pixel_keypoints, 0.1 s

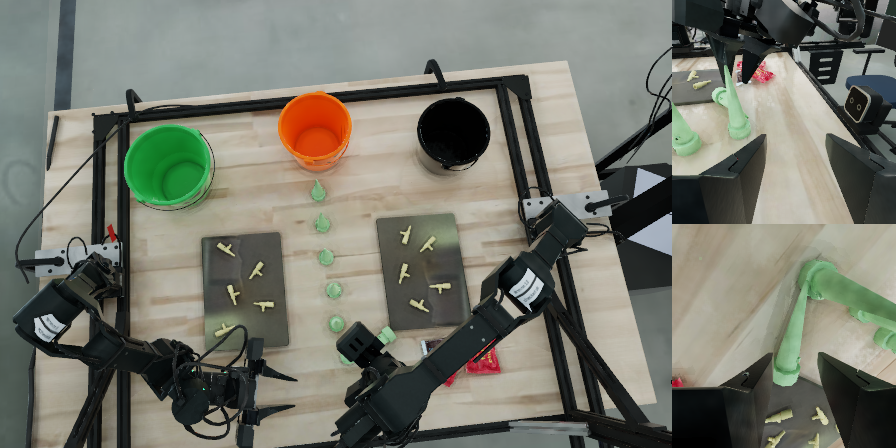R 80 249 939, -7 -8 99, -71 -70 -11, 30. L -85 312 908, 96 13 23, -7 97 -25, 40. Camera 1035, -1 -25 -97

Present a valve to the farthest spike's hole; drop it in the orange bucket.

R552731501551709502531681501 L389746500453775501456728499
